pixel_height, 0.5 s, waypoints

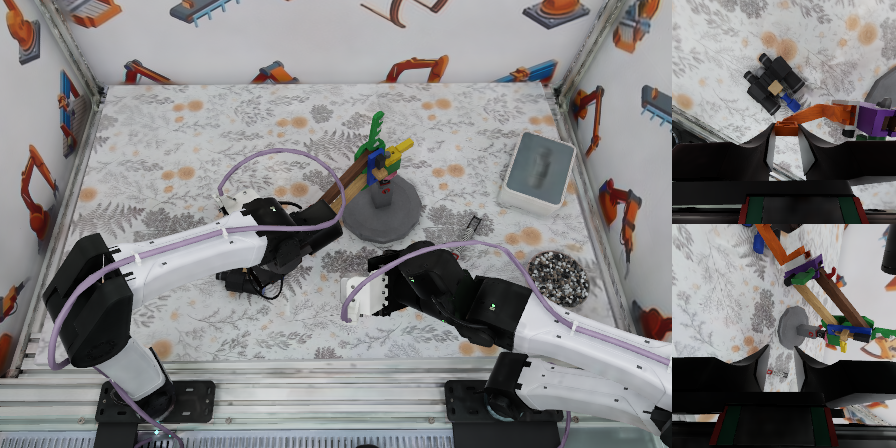R 92 792 374, -58 59 56, -3 -70 71, 39. L -115 843 397, -32 83 46, 78 -4 62, 33. Camera 948, 1 87 50, 100 -1 0

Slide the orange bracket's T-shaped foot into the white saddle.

R386266155500500501500 L270267105500501499519
